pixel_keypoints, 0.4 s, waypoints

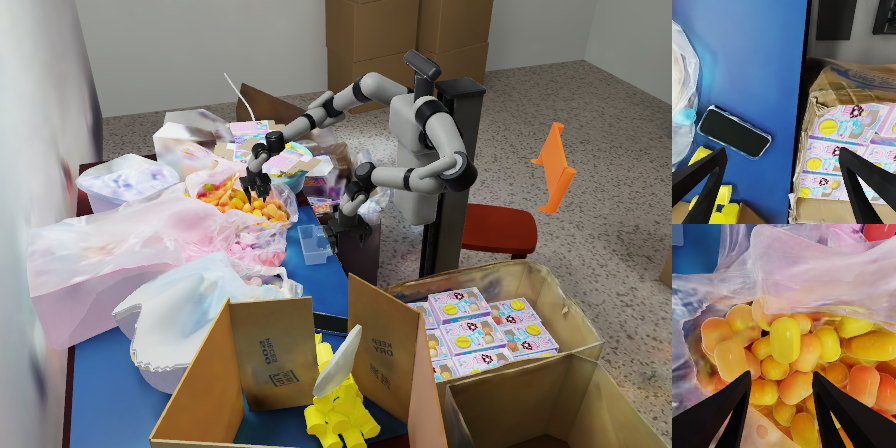R -283 -83 2168, 0 83 56, -93 21 -31, 47. L 35 70 1843, 0 82 57, 94 -20 28, 89. Camera 1296, 0 -83 -56

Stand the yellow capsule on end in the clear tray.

R418424501431464501410470501
